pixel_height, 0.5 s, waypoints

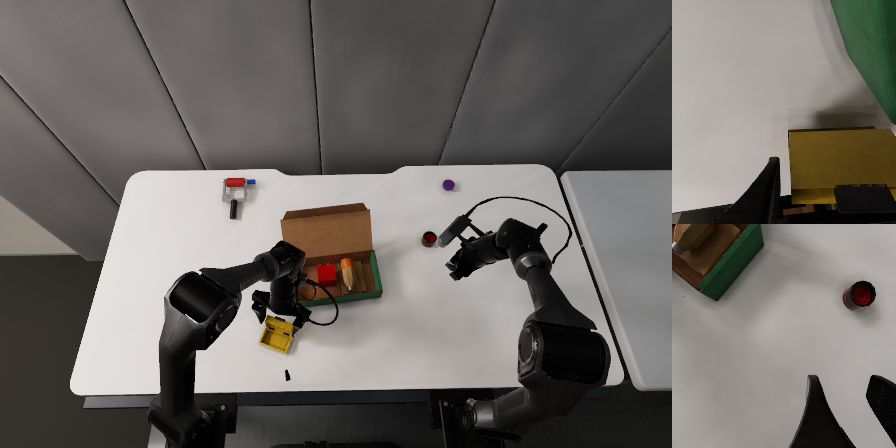R 293 874 392, -25 94 24, 69 0 72, 37. L -131 979 265, -16 90 -40, 93 1 -36, 80. Camera 1025, 1 87 49, 100 -1 0

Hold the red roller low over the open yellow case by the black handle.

R456260151 L280317074510500495499
